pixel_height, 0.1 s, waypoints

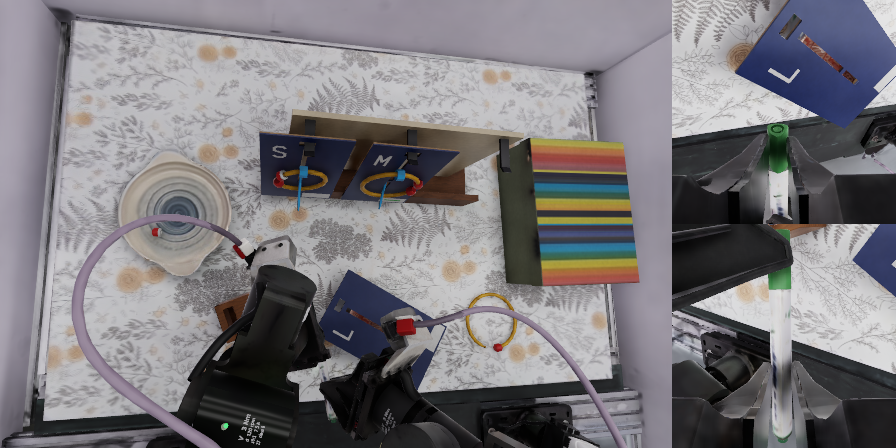R 95 517 -156, -53 76 38, 84 54 7, 12. L 70 528 -89, 39 90 21, 87 -43 24, 11. Camera 702, 19 97 12, 98 -19 0

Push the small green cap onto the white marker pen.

R331380184501502500488 L311326170498500499489
